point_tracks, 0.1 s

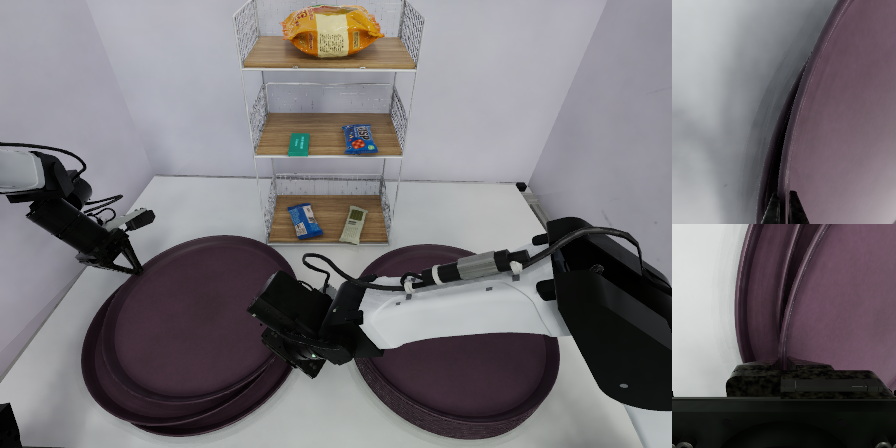R -89 204 588, -41 34 84, -75 -66 -10, 6. L -404 92 686, 51 65 57, 79 -10 -60, 6. Camera 589, 1 -75 -66
0: (308.5, 338.1, 0.487)
1: (290.2, 347.1, 0.589)
2: (278.7, 337.7, 0.587)
10: (80.1, 231.9, 0.618)
11: (138.6, 269.6, 0.679)
12: (132.9, 269.8, 0.694)

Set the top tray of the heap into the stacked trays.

0: (321.6, 320.3, 0.466)
1: (298.0, 333.1, 0.567)
2: (288.7, 325.9, 0.565)
10: (72.4, 219.8, 0.584)
11: (134.9, 259.7, 0.648)
12: (130.1, 260.3, 0.659)
